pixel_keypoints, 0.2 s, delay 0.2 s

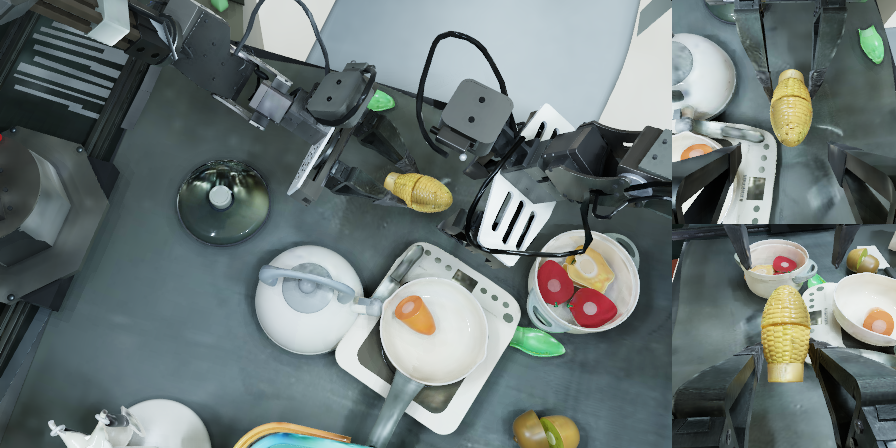R 74 -42 733, 84 51 19, -44 84 -31, 32. L 125 -24 680, -46 6 89, 47 -83 30, 62. Camera 783, 1 -32 -95

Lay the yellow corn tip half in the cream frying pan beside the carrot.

R473356497570433490563455504 L711442493638414492606508494
